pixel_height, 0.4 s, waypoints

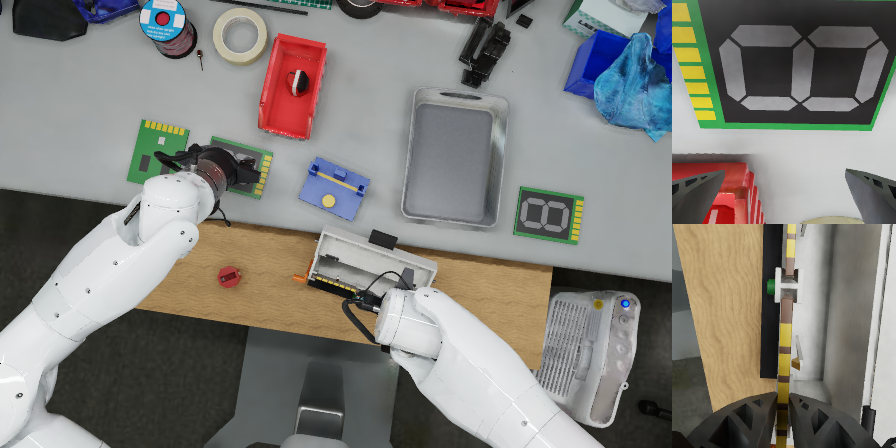R 104 953 -99, 0 100 -1, 32 1 95, 4. L -196 935 196, 14 86 48, -96 1 27, 59. Camera 1004, 0 100 6, 100 0 0

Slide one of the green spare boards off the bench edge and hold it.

R395307137502500500496 L233150069500500500501
